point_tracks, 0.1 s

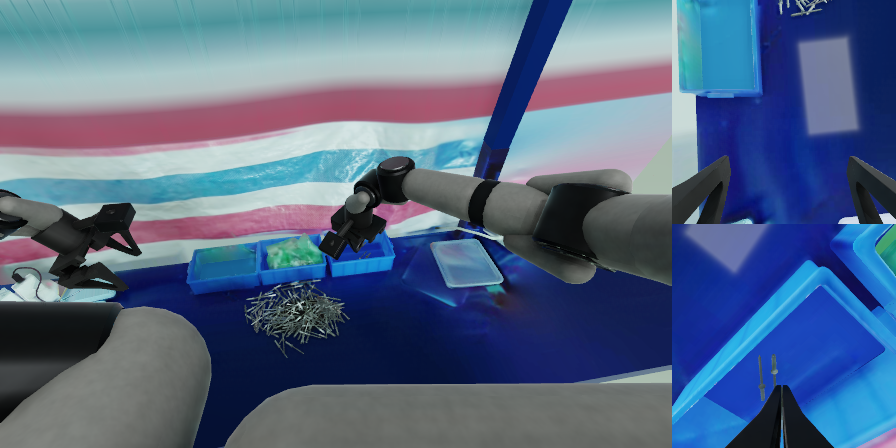R 48 54 752, 2 70 71, -80 -42 43, 1. L -365 77 581, 46 58 67, 12 71 -70, 73. Base. Camera 618, 0 -70 -71
0: (358.9, 209.0, 0.667)
1: (361.0, 249.9, 0.748)
2: (353.4, 245.7, 0.757)
10: (56.7, 229.0, 0.500)
11: (118.1, 290.7, 0.548)
12: (135.3, 247.9, 0.613)
base: (0.000, 0.000, 0.000)

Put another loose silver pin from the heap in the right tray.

0: (358.7, 211.6, 0.672)
1: (360.7, 251.8, 0.753)
2: (353.4, 247.9, 0.762)
10: (56.8, 228.9, 0.500)
11: (118.1, 290.8, 0.548)
12: (135.4, 247.7, 0.613)
